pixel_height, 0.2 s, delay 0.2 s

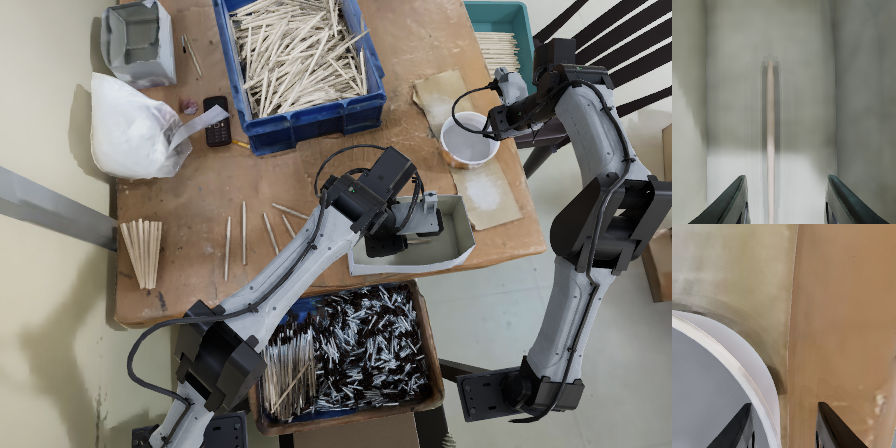R 351 723 442, -18 95 25, 94 10 31, 31. L 114 672 180, 46 89 -1, 10 -6 -99, 40. Camera 760, 0 96 29, 100 0 0

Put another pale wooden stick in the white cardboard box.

R493130041500500500501 L389226144506491496501
